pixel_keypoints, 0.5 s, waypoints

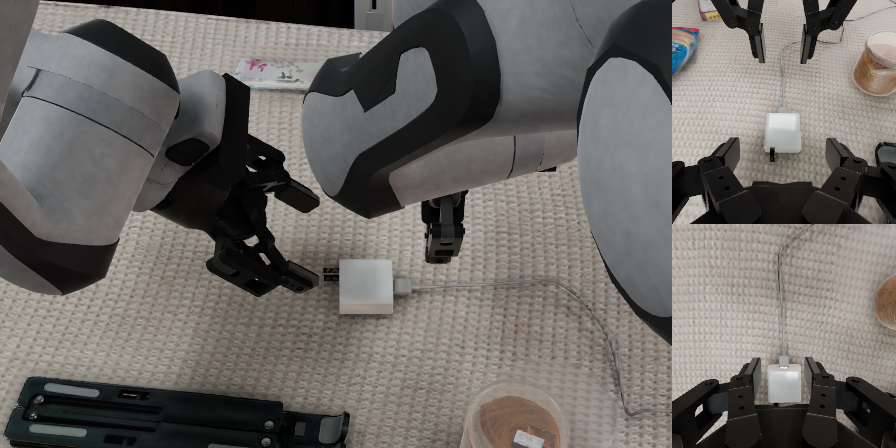R 87 1 930, 2 58 81, 0 82 -58, 40. L -27 15 947, 72 40 56, 0 81 -59, 76. Camera 868, 0 -58 -81

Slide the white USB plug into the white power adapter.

done
